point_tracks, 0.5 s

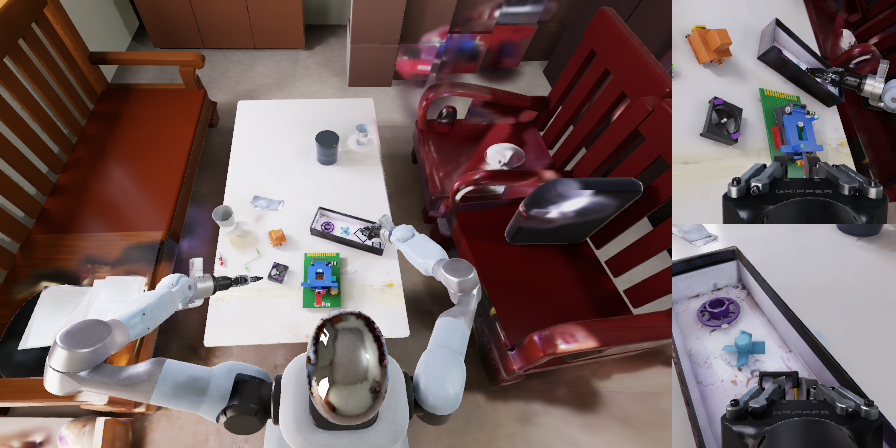R 119 27 1601, -48 -8 87, 74 -57 36, 19. L -276 195 1256, 69 0 72, 71 -20 -68, 19. Camera 1383, 2 -53 -85
0: (377.3, 232.4, 1.496)
1: (359.0, 232.3, 1.594)
2: (365.1, 227.4, 1.608)
10: (228.4, 282.5, 1.169)
11: (262.1, 277.9, 1.243)
12: (256.0, 279.0, 1.269)

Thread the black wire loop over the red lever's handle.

0: (377.5, 232.7, 1.500)
1: (359.2, 232.6, 1.598)
2: (365.4, 227.6, 1.612)
10: (228.4, 282.6, 1.169)
11: (262.1, 278.0, 1.243)
12: (256.0, 279.0, 1.269)
